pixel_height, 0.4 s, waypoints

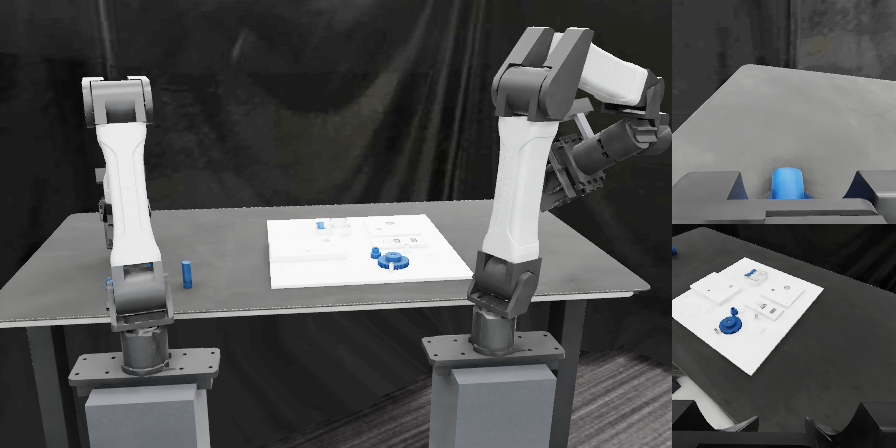R 387 339 1127, -53 58 62, 76 -1 65, 48. L -430 473 1276, -32 41 85, 94 0 35, 30. Camera 496, 0 32 95, 100 0 0

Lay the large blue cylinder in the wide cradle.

R554204157500500500501 L156217080511500504490
